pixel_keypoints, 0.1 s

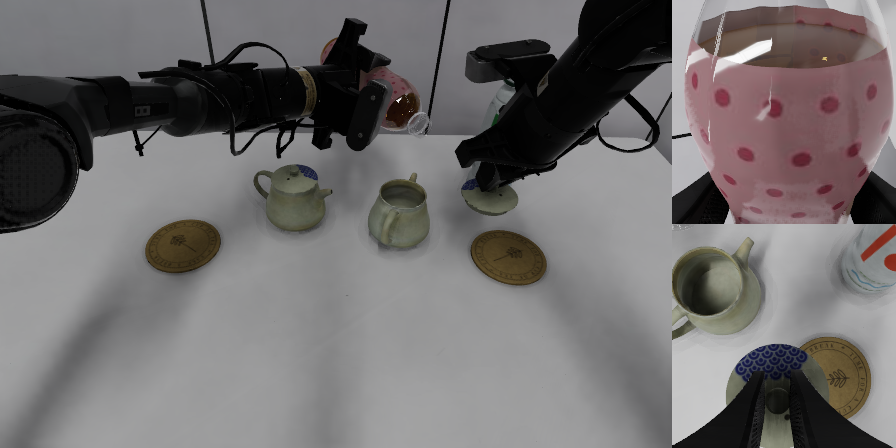R 174 -53 505, -16 38 91, 95 -20 25, 12. L 48 -187 614, 67 -28 69, -27 77 57, 61. Camera 442, 2 -73 -68

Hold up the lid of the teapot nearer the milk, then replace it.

R720330500648430503663426497 L474314511528325500545275517
